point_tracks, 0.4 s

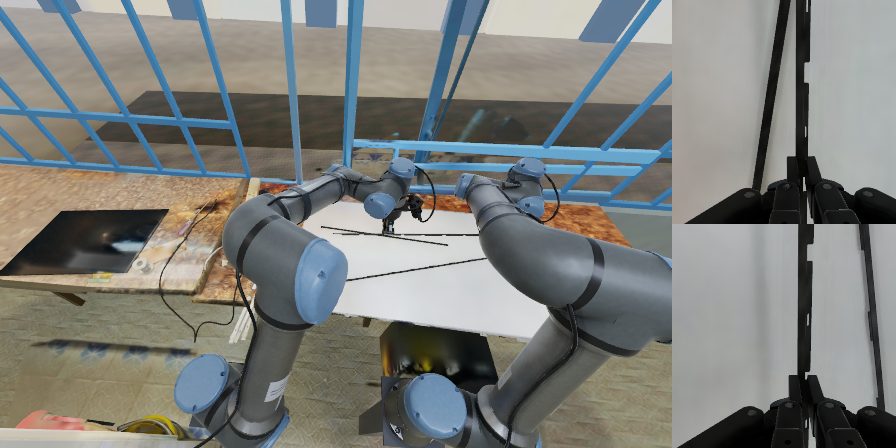R 557 35 980, 0 64 77, -1 77 -64, 7. L 186 33 981, -1 64 77, -1 77 -64, 7. Camera 899, 3 -64 -77
0: (498.5, 211.8, 0.888)
1: (482.0, 230.4, 0.989)
2: (484.5, 236.1, 0.971)
10: (390.5, 211.4, 0.889)
11: (385.6, 235.6, 0.973)
12: (384.7, 229.9, 0.990)

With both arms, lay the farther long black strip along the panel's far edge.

0: (493.6, 207.3, 0.898)
1: (478.0, 227.0, 0.996)
2: (479.8, 231.0, 0.984)
10: (386.4, 205.0, 0.905)
11: (381.9, 228.9, 0.990)
12: (381.5, 224.9, 1.003)
